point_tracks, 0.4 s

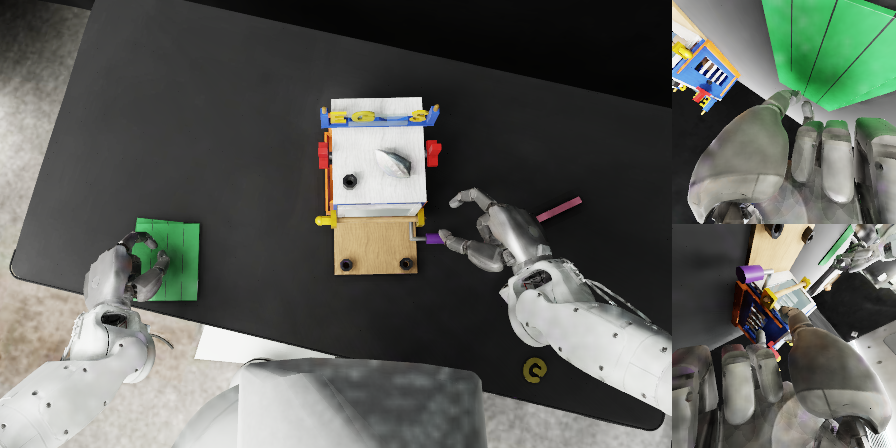R 192 -5 915, -68 -14 72, -37 91 -17, 40, tips -49 -71 199, -46 -120 200, -24 -78 96, -5 -82 91, 16 -87 80. L -314 43 979, 39 -32 87, -79 -60 13, 9, tips -40 86 192, -41 101 192, -25 77 99, -5 79 94, 14 83 85. Camera 1012, 0 -15 -99
0: (518.0, 231.8, 0.829)
1: (457.7, 204.5, 0.920)
2: (445.6, 237.4, 0.910)
3: (-0.049, -0.071, 0.199)
4: (-0.046, -0.120, 0.200)
5: (-0.024, -0.078, 0.096)
6: (-0.005, -0.082, 0.091)
7: (0.016, -0.087, 0.080)
10: (108.5, 275.2, 0.875)
11: (152.7, 243.3, 0.981)
12: (164.8, 253.2, 0.977)
13: (-0.040, 0.086, 0.192)
14: (-0.041, 0.101, 0.192)
15: (-0.025, 0.077, 0.099)
16: (-0.005, 0.079, 0.094)
17: (0.014, 0.083, 0.085)

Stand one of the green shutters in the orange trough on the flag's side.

0: (518.1, 231.7, 0.829)
1: (458.0, 203.9, 0.921)
2: (445.3, 238.2, 0.910)
4: (-0.046, -0.119, 0.199)
10: (110.1, 275.9, 0.881)
11: (153.6, 243.8, 0.987)
12: (166.4, 254.2, 0.983)
